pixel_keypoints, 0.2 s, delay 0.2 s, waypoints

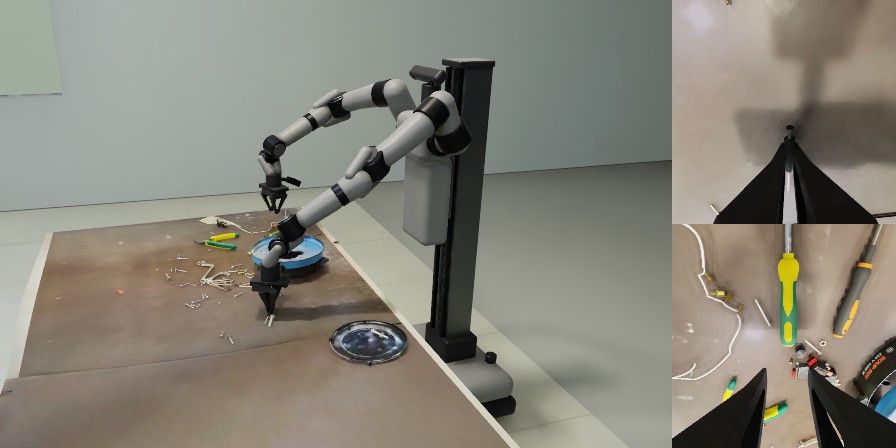R -224 -53 2234, -2 94 34, 64 27 -72, 33. L -185 240 1736, -2 97 24, 99 5 -13, 6. Camera 825, 0 -94 -34

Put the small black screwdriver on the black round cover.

R438431500434475502444481498 L431542482433604482427604482
